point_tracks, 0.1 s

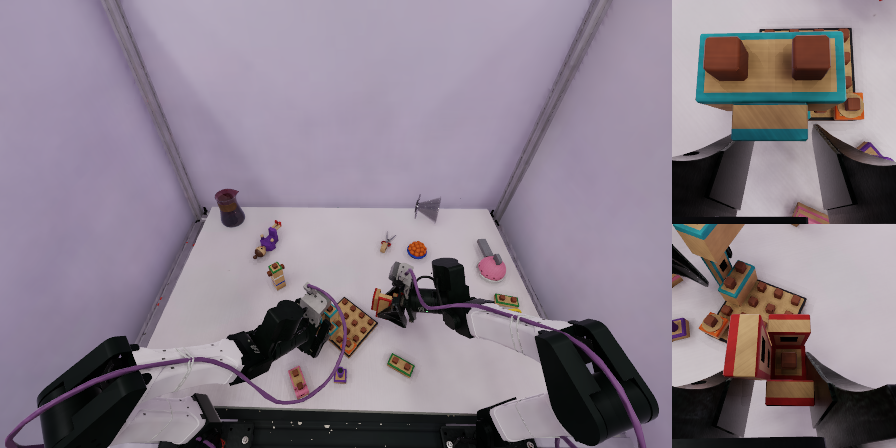R 125 215 800, -87 5 48, 32 -69 65, 47. L -44 273 794, 59 -9 80, 74 48 -48, 57. Camera 825, -1 -70 -71
0: (429.8, 309.4, 0.742)
1: (380.4, 316.8, 0.779)
2: (386.0, 294.9, 0.822)
10: (286.1, 347.7, 0.697)
11: (329.7, 338.0, 0.775)
12: (309.0, 319.2, 0.812)

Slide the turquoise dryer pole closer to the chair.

0: (429.8, 309.4, 0.742)
1: (382.3, 309.1, 0.793)
2: (384.1, 302.1, 0.807)
10: (287.1, 345.2, 0.697)
11: (330.6, 334.6, 0.775)
12: (309.9, 316.3, 0.811)
